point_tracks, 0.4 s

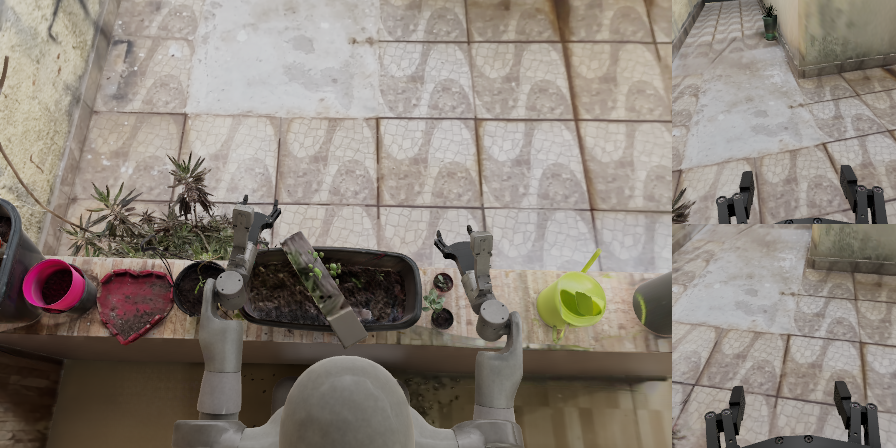R 298 25 1237, -15 -73 66, 98 -17 4, 71. L -191 -52 1247, 16 -80 58, 99 16 -5, 71. Camera 1398, 1 -37 -93
0: (470.9, 272.0, 1.157)
1: (437.2, 237.0, 1.235)
2: (472.5, 230.7, 1.239)
10: (248.0, 242.1, 1.177)
11: (278.1, 206.1, 1.245)
12: (243.0, 200.5, 1.249)

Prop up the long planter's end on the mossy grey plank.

0: (481.3, 291.7, 1.152)
1: (445.2, 258.2, 1.235)
2: (480.1, 250.7, 1.239)
